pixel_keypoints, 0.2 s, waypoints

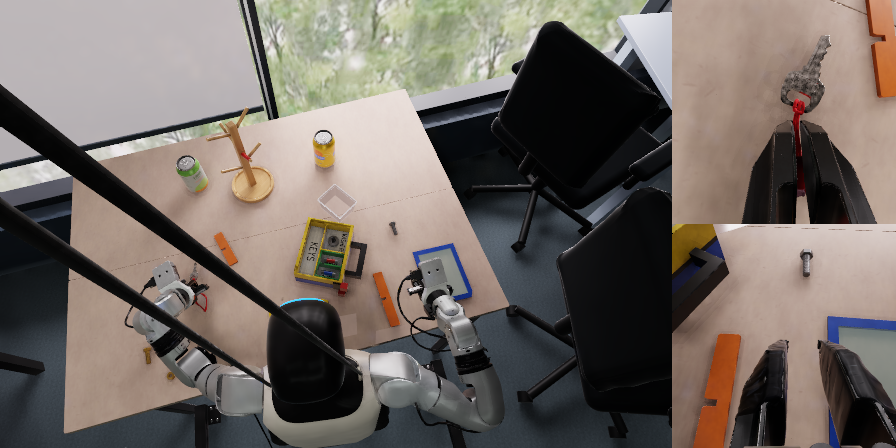R 197 118 994, -26 -46 85, 95 -29 13, 18. L -366 156 1046, -2 -16 99, 86 -51 -7, 4. Camera 1041, -2 -46 -89

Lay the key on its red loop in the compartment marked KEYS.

R603618500572576499588568500 L359601489386570484381573487
